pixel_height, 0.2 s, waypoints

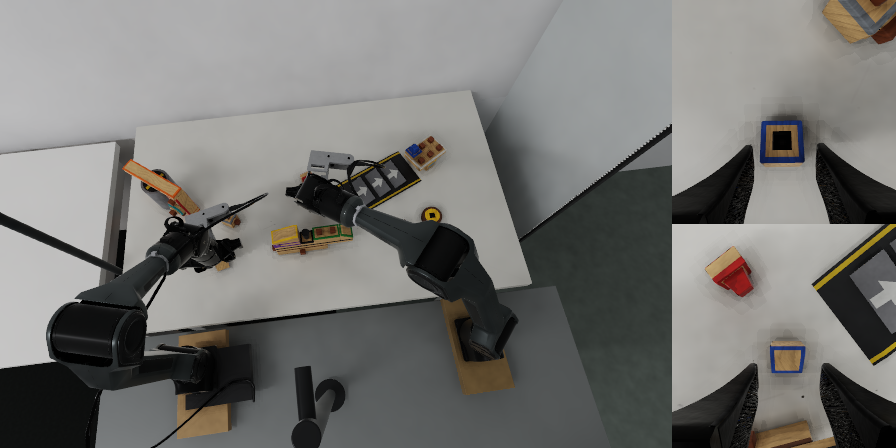R -55 840 394, 4 97 25, 99 -1 -13, 49. L -302 874 254, -4 99 10, 93 0 37, 49. Camera 908, -2 93 37, 100 2 0

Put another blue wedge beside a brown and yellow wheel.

R320201067500500500501 L220261023500499501499
